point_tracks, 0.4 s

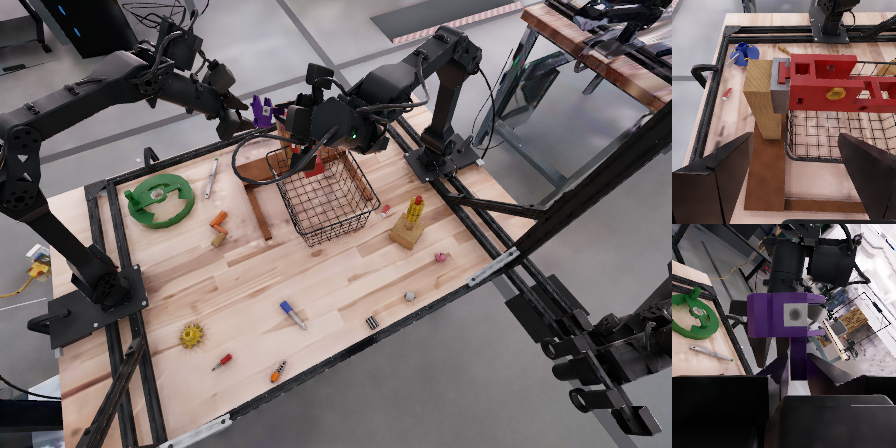R -104 -210 595, -83 -37 42, 23 -91 -35, 11. L -203 -247 729, 65 7 76, 44 78 -45, 61. Camera 774, 1 -50 -87
0: (333.7, 127.4, 0.545)
1: (279.3, 120.4, 0.601)
2: (282.0, 103.5, 0.590)
10: (196.1, 97.2, 0.638)
11: (253.3, 127.9, 0.710)
12: (242.1, 105.6, 0.747)

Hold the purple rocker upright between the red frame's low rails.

0: (325.9, 122.0, 0.552)
1: (272.9, 112.6, 0.605)
2: (274.6, 101.7, 0.598)
10: (196.1, 97.2, 0.638)
11: (253.4, 127.9, 0.710)
12: (242.1, 105.4, 0.747)
